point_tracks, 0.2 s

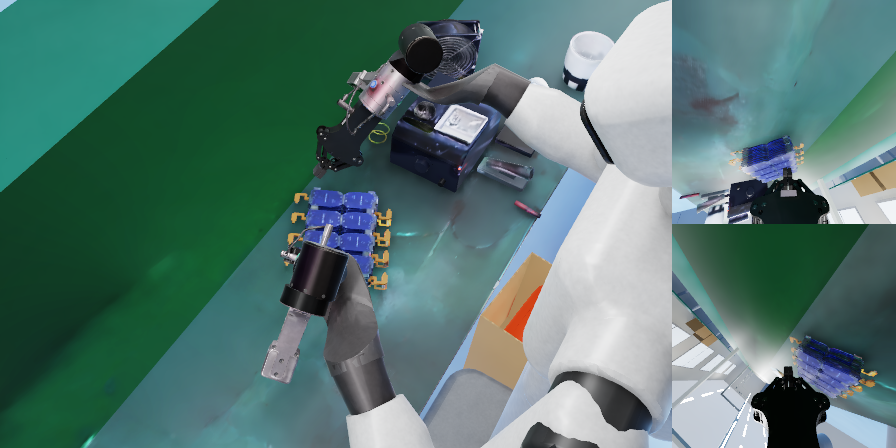R -27 -88 1220, -62 71 34, 78 51 35, 0. L -33 55 1136, -4 -2 100, -95 -32 -4, 0. Camera 1040, -1 -58 -82
0: (365.7, 115.0, 1.179)
1: (315.0, 167.1, 1.216)
2: (324.6, 173.6, 1.223)
10: (315.0, 265.7, 1.016)
11: (308.1, 257.5, 1.136)
12: (320.5, 261.6, 1.137)

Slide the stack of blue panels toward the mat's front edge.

0: (366.3, 118.2, 1.183)
1: (315.1, 170.2, 1.217)
2: (324.6, 177.2, 1.223)
10: (319.6, 265.7, 1.019)
11: (311.5, 256.9, 1.139)
12: (324.2, 259.7, 1.140)
